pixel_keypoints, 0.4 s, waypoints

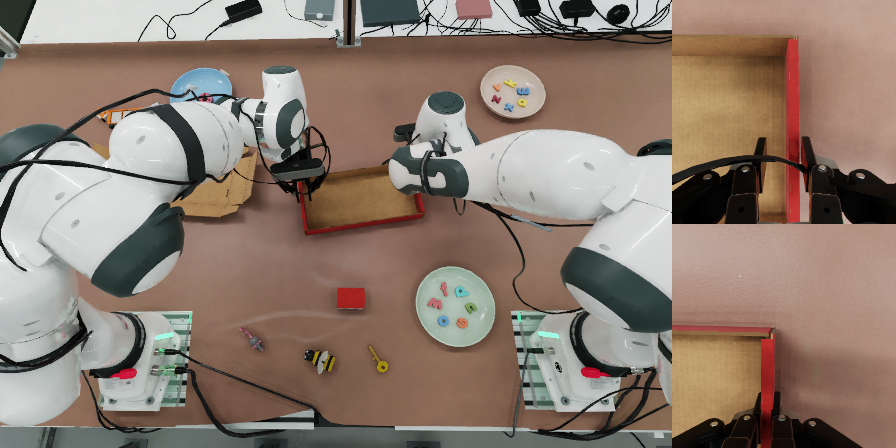R 227 -115 1004, 3 33 94, 99 -17 3, 10. L -89 -76 968, 7 69 72, -99 14 -4, 30. Camera 938, -2 -33 -94

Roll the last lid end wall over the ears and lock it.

R591394469579428472586427472 L446367409443430417466427418
